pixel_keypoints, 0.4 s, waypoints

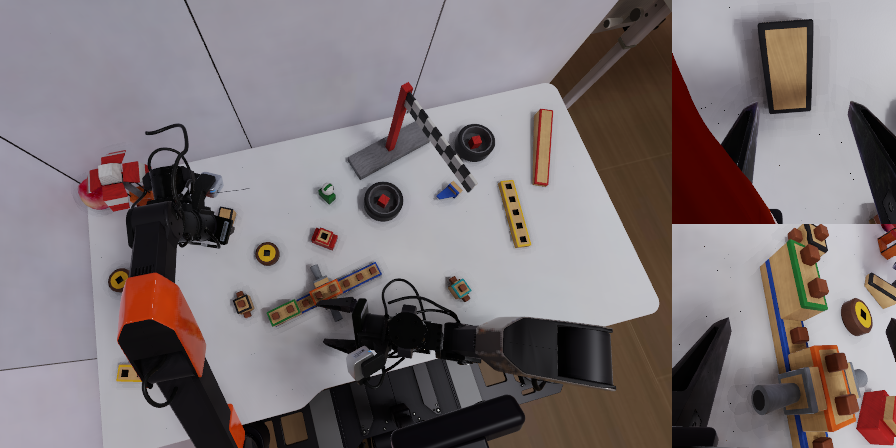R -21 193 718, -94 -2 34, -13 -90 -42, 89. L -251 5 798, 10 2 99, 96 24 -10, 52. Camera 823, 0 -28 -96

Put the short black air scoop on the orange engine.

R550660500493682502485612498 L361495527402504524368493522
